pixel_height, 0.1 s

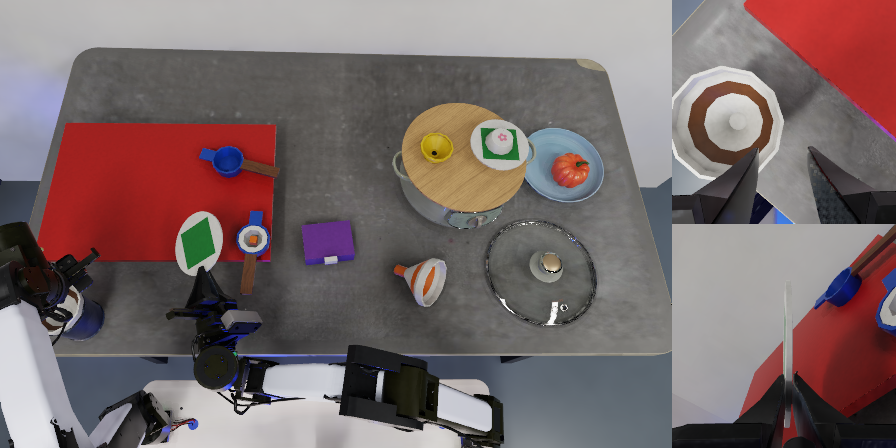R -205 815 244, -26 1 96, 56 82 14, 4. L -432 810 213, -23 94 25, 73 0 68, 29. Camera 993, 3 92 38, 100 -3 0

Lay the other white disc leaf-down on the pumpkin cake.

R207271193506498478496 L065288184500500500499
